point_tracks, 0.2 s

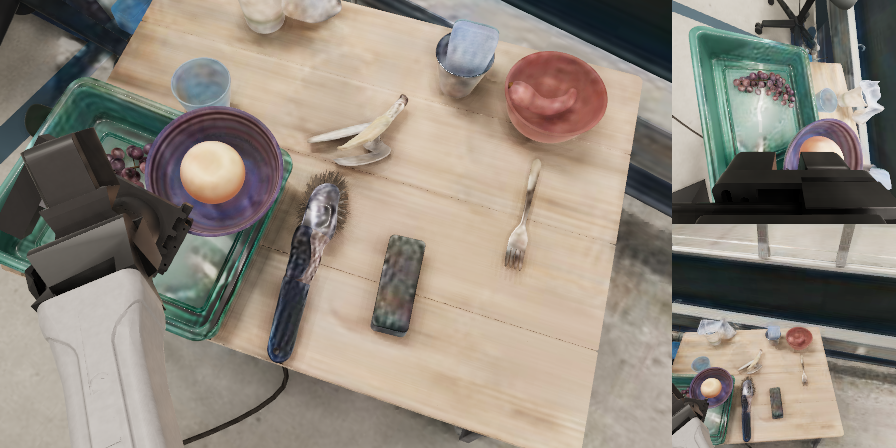R -171 4 651, -14 -21 97, 50 -86 -11, 4. Camera 756, 0 -39 -92
0: (167.7, 255.7, 0.535)
1: (177.4, 237.0, 0.653)
2: (187.3, 218.7, 0.650)

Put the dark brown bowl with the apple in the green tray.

0: (141.6, 235.8, 0.564)
1: (143.4, 220.4, 0.678)
2: (148.3, 204.1, 0.676)
